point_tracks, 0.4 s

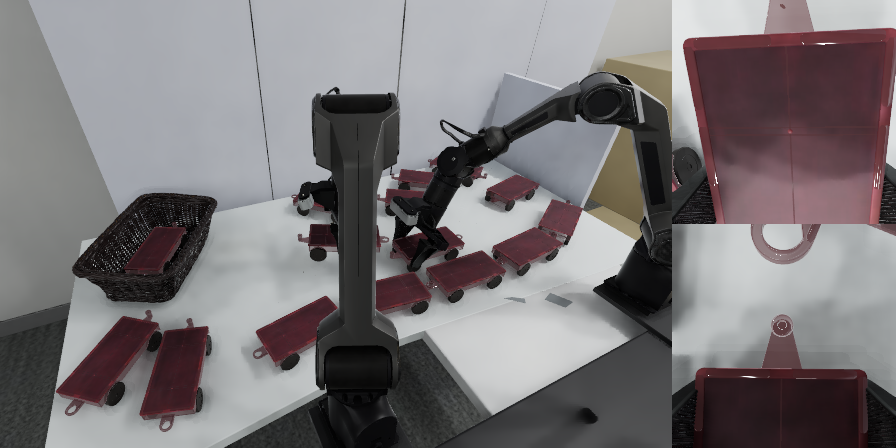R 161 64 832, -38 84 39, -38 -53 76, 74. L 14 32 782, -3 87 50, 3 -50 87, 74. Camera 569, 0 -81 -58
0: (431.9, 206.8, 0.785)
1: (417.8, 264.5, 0.796)
2: (396.1, 240.4, 0.868)
10: (345.0, 187.8, 0.722)
11: (342.8, 227.9, 0.823)
12: (342.2, 251.5, 0.741)

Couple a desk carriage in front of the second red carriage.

0: (432.0, 206.8, 0.785)
1: (416.4, 262.9, 0.801)
2: (397.4, 241.8, 0.863)
10: (353.9, 193.0, 0.709)
11: (347.1, 234.9, 0.804)
12: (359.5, 255.5, 0.735)
